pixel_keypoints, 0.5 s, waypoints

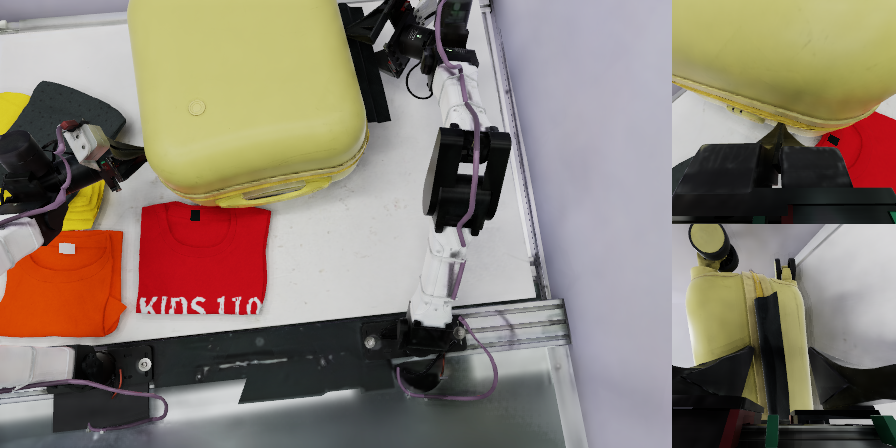R 50 -358 863, -75 -46 48, 43 21 88, 87. L -347 -134 807, 82 -47 33, 54 82 -16, 0. Camera 885, 0 -20 -98

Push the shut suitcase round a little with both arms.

R598272469532259526571289499 L250438504316400509311387509
